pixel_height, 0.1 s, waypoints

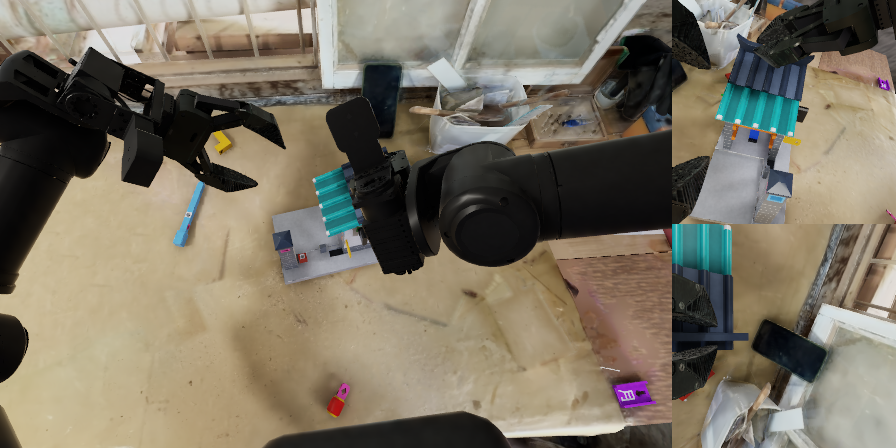R 73 514 335, 7 67 74, 91 -35 23, 19. L -97 503 320, 75 66 -2, -62 68 -39, 79. Camera 718, 0 91 40, 100 0 0

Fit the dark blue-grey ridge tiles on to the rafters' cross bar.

R381165213501500501500 L275167214500500500499
